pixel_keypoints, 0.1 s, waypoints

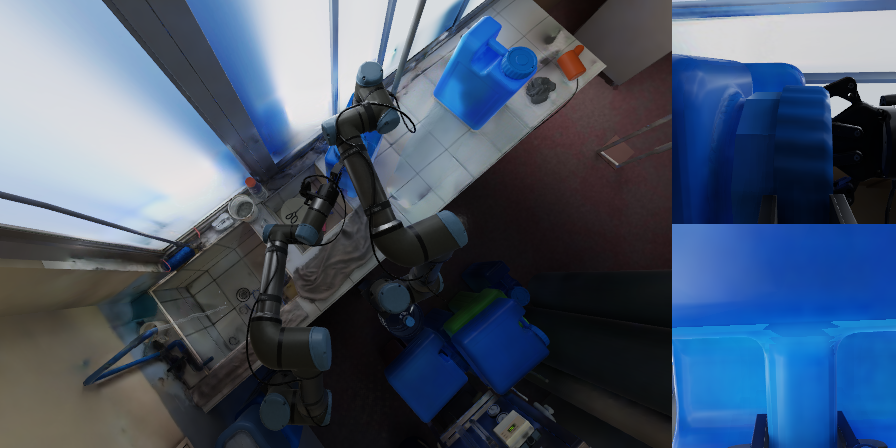R 91 -367 1101, 0 18 98, 92 39 -7, 33. L 24 -224 1032, 39 -88 27, 4 -28 -96, 30. Camera 1378, 0 -18 -98

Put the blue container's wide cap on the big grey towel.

R526335504521360502526363504 L496474460510428474509432448
